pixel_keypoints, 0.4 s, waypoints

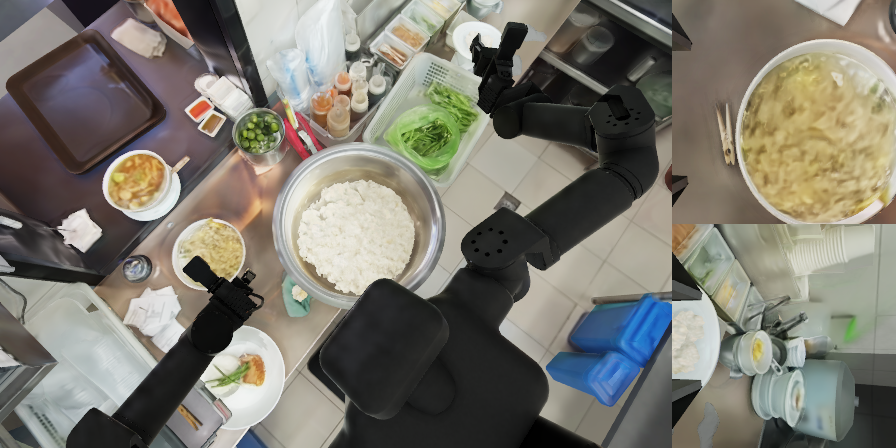R 421 -501 957, 16 -85 50, 99 16 -4, 60. L -270 179 943, -24 7 97, 63 -74 21, 88. Camera 1059, 0 -25 -97

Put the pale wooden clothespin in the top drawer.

R656269500640225500666231500 L408589547419559541397613539
